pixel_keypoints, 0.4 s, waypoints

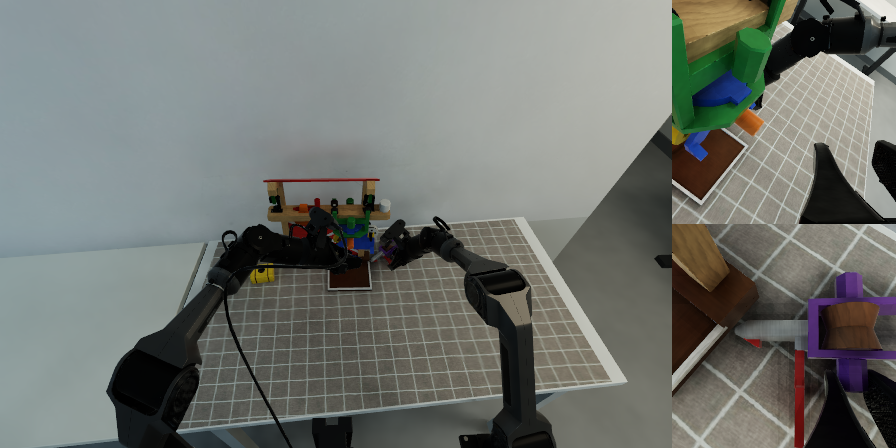R 191 98 1079, -24 24 94, 72 -61 33, 17. L 34 76 765, 80 18 57, 51 32 -80, 34. Camera 889, 0 -67 -75

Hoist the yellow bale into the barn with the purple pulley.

R579528463562541472565533466 L450551414498557467483540448
